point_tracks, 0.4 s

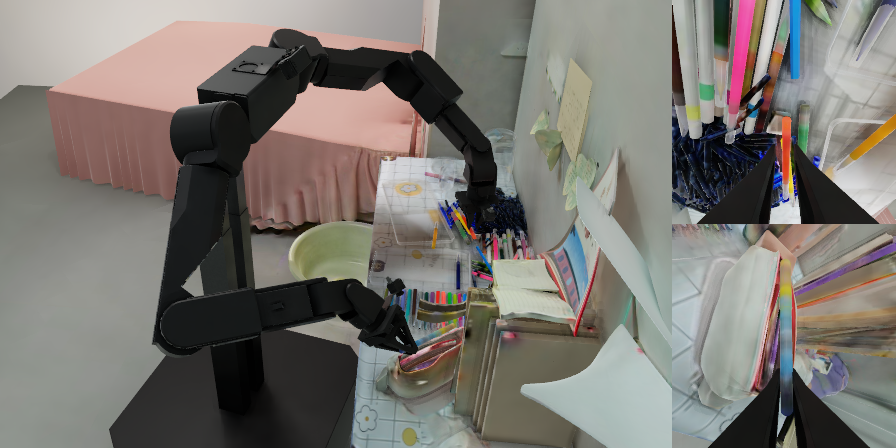R 147 247 1327, 75 63 20, 48 -31 -82, 11. L 372 1 1818, 0 83 56, -99 8 -13, 19. Base. Camera 1067, 0 -83 -56
0: (365.4, 312.0, 1.303)
1: (405.9, 349.8, 1.340)
2: (414.9, 347.3, 1.314)
10: (478.5, 186.6, 1.751)
11: (466.1, 225.1, 1.816)
12: (480.0, 223.9, 1.821)
base: (0.000, 0.000, 0.000)

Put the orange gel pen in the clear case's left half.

0: (367.4, 316.3, 1.304)
1: (409.4, 353.6, 1.336)
2: (415.1, 352.1, 1.319)
10: (478.0, 188.9, 1.755)
11: (465.6, 227.2, 1.820)
12: (479.4, 226.1, 1.825)
